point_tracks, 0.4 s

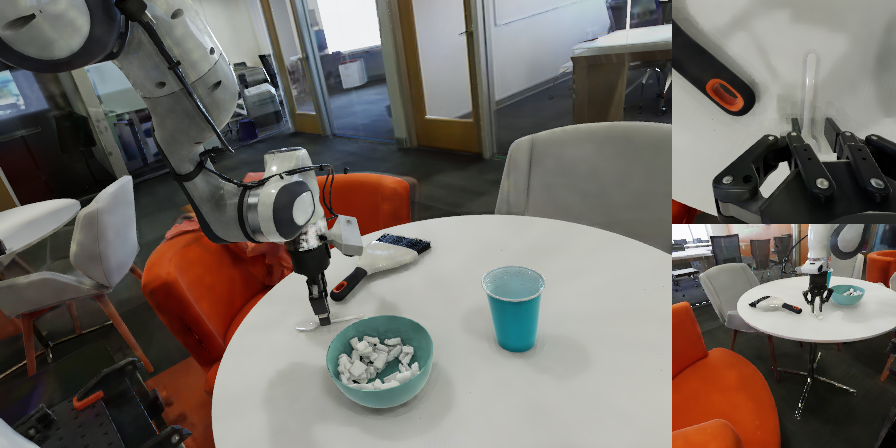R -22 183 872, 20 89 40, 6 40 -92, 32. Camera 535, -22 -89 -40
0: (311.6, 263.4, 0.824)
1: (324.5, 306.9, 0.896)
2: (325.4, 322.2, 0.848)

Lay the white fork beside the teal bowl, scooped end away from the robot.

0: (314.7, 269.2, 0.832)
1: (327.9, 311.7, 0.903)
2: (329.0, 327.0, 0.856)
